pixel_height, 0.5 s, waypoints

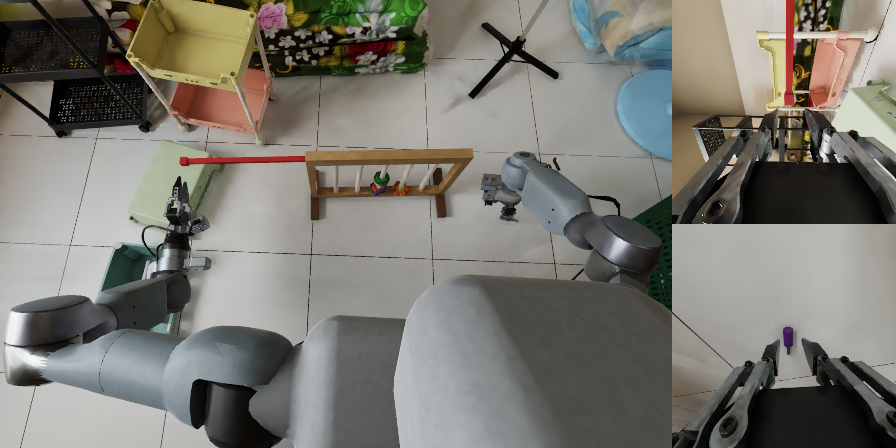R 577 1165 371, 30 95 -9, 27 1 96, 33. L -416 916 378, -3 0 100, 1 100 0, 36. Camera 1201, 0 96 28, 100 0 0

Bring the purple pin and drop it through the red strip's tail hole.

R505217014500501500501 L182183284500500500499
